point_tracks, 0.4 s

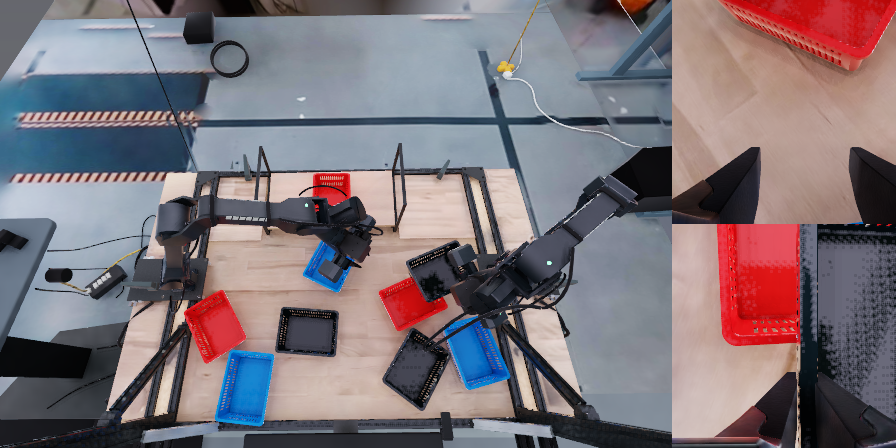R 301 161 774, -30 32 90, -39 -90 19, 5. L 68 93 824, 58 53 62, -56 81 -17, 33. Camera 916, -1 -44 -90
0: (493.7, 281.4, 0.667)
1: (459.5, 293.7, 0.772)
2: (454.9, 284.2, 0.777)
10: (335.1, 236.3, 0.750)
11: (356.3, 267.6, 0.819)
12: (367.2, 250.8, 0.828)

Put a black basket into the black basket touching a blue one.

0: (494.3, 309.4, 0.640)
1: (458.4, 319.0, 0.744)
2: (453.7, 311.5, 0.747)
10: (345.3, 246.7, 0.748)
11: (364.2, 281.7, 0.808)
12: (377.9, 266.3, 0.814)
